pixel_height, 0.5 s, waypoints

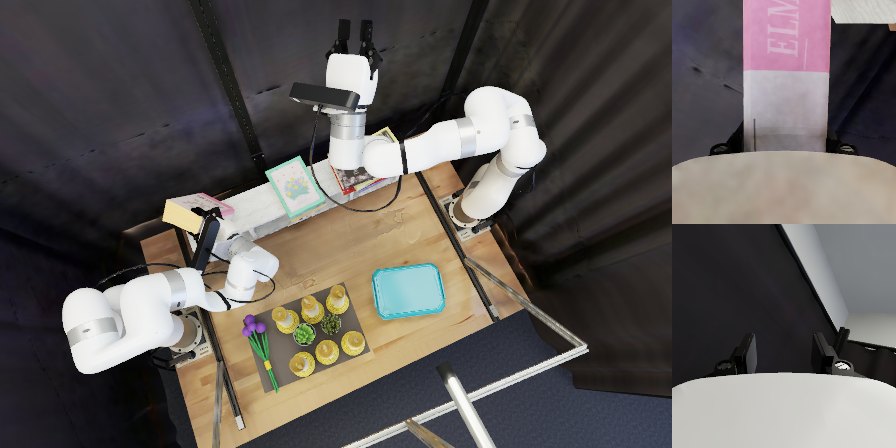R 40 696 666, 6 -67 74, 77 -44 -46, 49. L -422 1172 401, -82 18 55, -38 54 -75, 57. Camera 1481, 0 95 31, 100 0 0

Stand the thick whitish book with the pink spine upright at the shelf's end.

R356025785500500500501 L187218322478530516460
